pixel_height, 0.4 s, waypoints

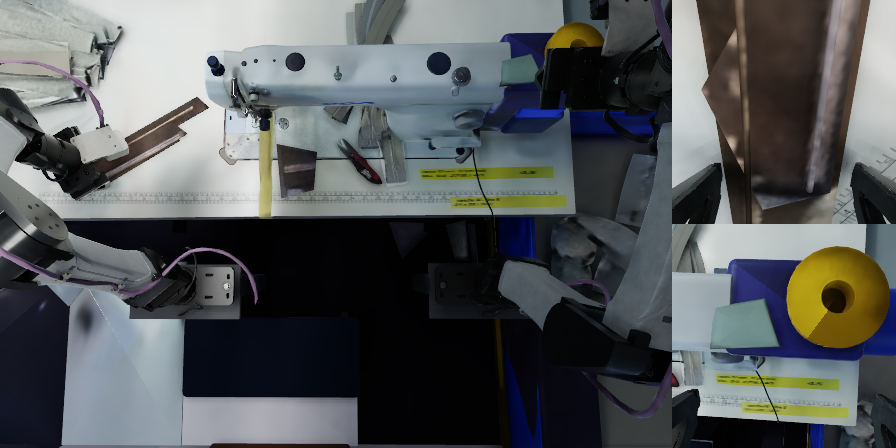R 301 557 251, -3 90 44, 100 3 2, 90. L -485 834 198, 0 100 3, 53 2 -85, 67. Camera 853, -2 99 11, 100 2 0

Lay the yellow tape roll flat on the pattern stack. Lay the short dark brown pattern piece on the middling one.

R580077291514504501500 L088167042501499502501
